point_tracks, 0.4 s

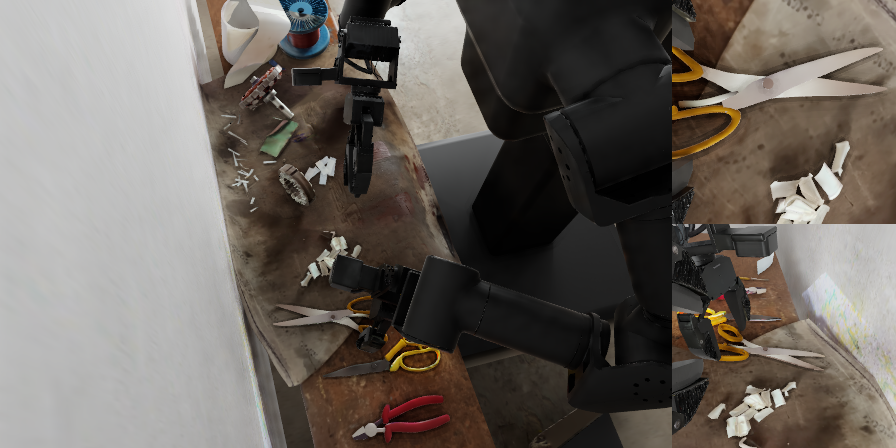R 33 -62 973, -10 97 23, -17 -24 96, 37. L 55 175 1060, -30 33 89, 23 -88 41, 82. Camera 1043, 0 -42 -91
0: (362.2, 120.1, 0.945)
1: (357.9, 191.9, 0.945)
2: (351.5, 186.0, 1.000)
10: (388.6, 302.1, 0.953)
11: (369.7, 290.4, 1.081)
12: (358.8, 340.8, 1.039)

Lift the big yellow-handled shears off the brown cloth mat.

0: (362.3, 120.1, 0.945)
1: (358.1, 191.9, 0.945)
2: (351.5, 185.9, 1.000)
10: (388.0, 301.9, 0.954)
11: (368.1, 295.3, 1.077)
12: (359.5, 334.9, 1.045)
